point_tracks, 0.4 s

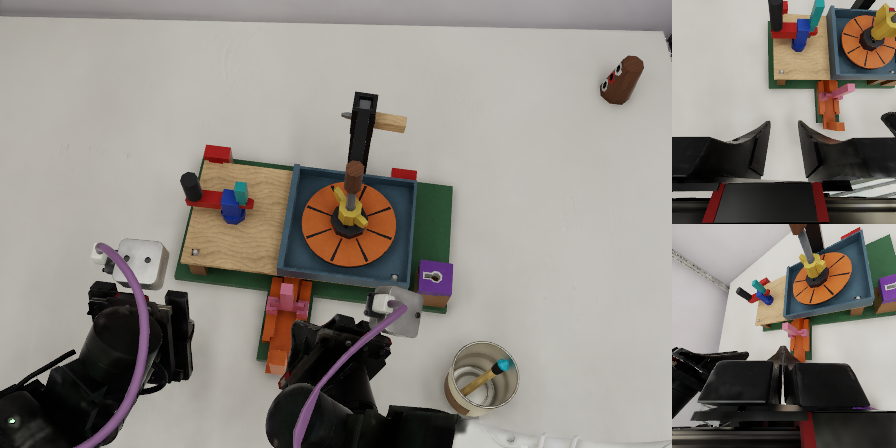R -36 113 754, -20 -67 71, 81 29 51, 0. L -190 111 775, 13 -47 88, 99 9 -9, 45. Camera 863, 4 -44 -90
0: (323.8, 423.9, 0.668)
1: (295.0, 325.3, 0.748)
2: (310.3, 329.3, 0.759)
10: (124.5, 395.8, 0.670)
11: (194.9, 325.9, 0.772)
12: (138.7, 319.6, 0.778)

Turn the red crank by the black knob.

0: (329.9, 372.0, 0.696)
1: (320.6, 281.1, 0.781)
2: (337.6, 284.3, 0.785)
10: (92.7, 351.3, 0.646)
11: (165.0, 309.3, 0.761)
12: (107.1, 308.8, 0.765)
